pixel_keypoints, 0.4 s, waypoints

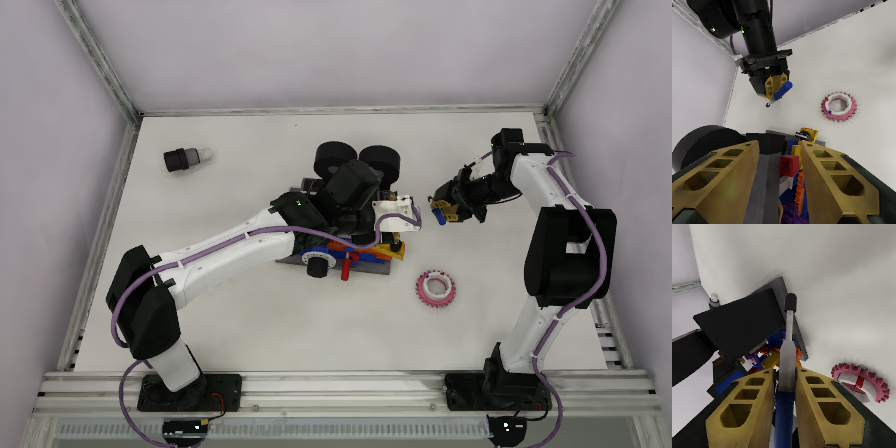R 219 -34 982, -69 29 67, 63 70 34, 16. L 106 -13 860, 67 -1 75, 7 100 -4, 41. Camera 966, -2 -49 -87

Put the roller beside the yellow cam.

R650456486596480485600491477 L538495509577510510581468494
